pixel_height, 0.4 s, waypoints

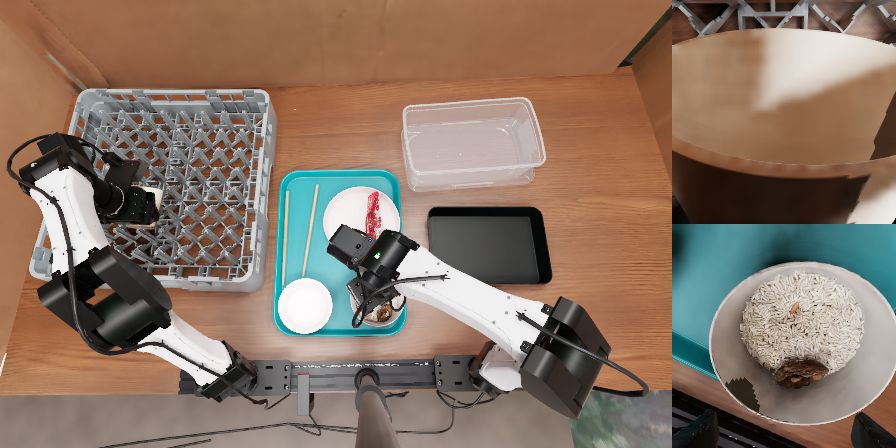R 58 793 121, -2 100 -7, 85 5 52, 53. L -437 762 283, 3 100 9, 100 -2 -4, 65. Camera 914, -3 95 32, 100 3 0

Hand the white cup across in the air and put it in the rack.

R381300111495504492499 L141221130496497501460
